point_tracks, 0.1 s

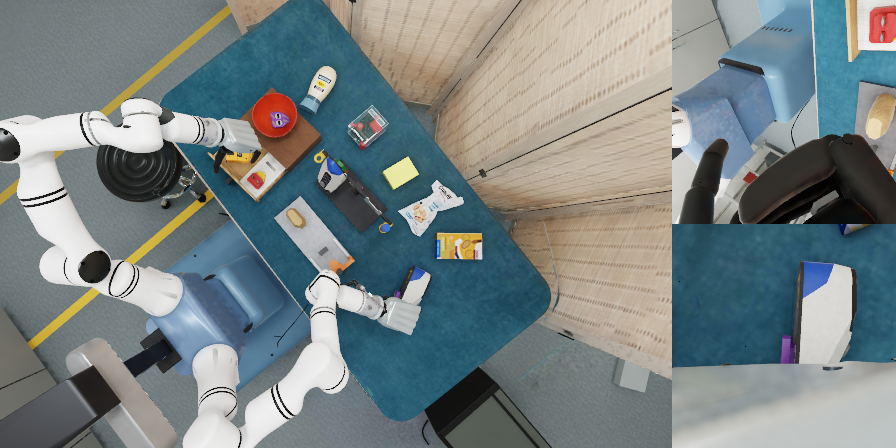R 187 235 1088, 16 -30 94, 93 38 -4, 77, tips -32 57 140, -35 147 137, -30 80 72, -46 83 66, -64 89 60. L -263 -154 950, -19 73 65, 73 -34 60, 90, tips 36 49 139, 37 155 135, 32 81 71, 49 85 65, 65 90 57. Camera 1235, -1 -4 -100
0: (399.1, 325.9, 0.975)
1: (383.8, 297.0, 1.090)
2: (414.3, 309.6, 1.086)
3: (-0.032, 0.057, 0.140)
4: (-0.035, 0.147, 0.137)
5: (-0.030, 0.080, 0.072)
6: (-0.046, 0.083, 0.066)
7: (-0.064, 0.089, 0.060)
10: (235.1, 122.2, 0.872)
11: (252.9, 159.5, 0.983)
12: (214.9, 169.9, 0.917)
13: (0.036, 0.049, 0.139)
14: (0.037, 0.155, 0.135)
15: (0.032, 0.081, 0.071)
16: (0.049, 0.085, 0.065)
17: (0.065, 0.090, 0.057)

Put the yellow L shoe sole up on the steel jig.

0: (399.6, 327.9, 0.979)
1: (383.5, 297.9, 1.093)
2: (415.6, 312.0, 1.090)
3: (-0.032, 0.058, 0.140)
5: (-0.029, 0.080, 0.072)
10: (235.1, 122.2, 0.872)
11: (253.8, 159.3, 0.984)
12: (213.9, 170.2, 0.916)
13: (0.036, 0.050, 0.139)
14: (0.038, 0.154, 0.135)
